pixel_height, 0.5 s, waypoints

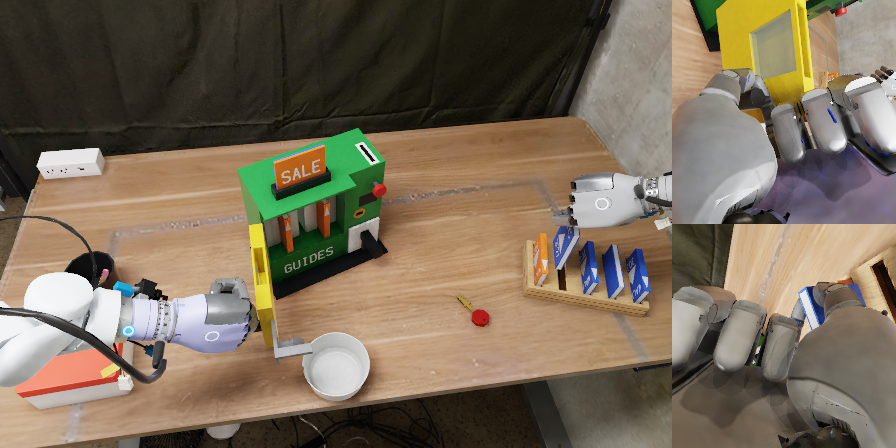R 438 710 604, 9 73 68, 98 6 -19, 9, tips -57 -152 226, -55 -169 227, -30 -142 132, -9 -145 129, 10 -152 121. L -158 712 422, 13 48 87, 99 -1 -14, 0, tips -47 169 208, -49 176 211, -24 157 120, -4 160 116, 15 165 107. Camera 876, 0 77 64, 100 0 0

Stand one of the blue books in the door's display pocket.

R544195209501495502491i500500500r500500500 L236305157498499501500t500500500i500500500l500500500
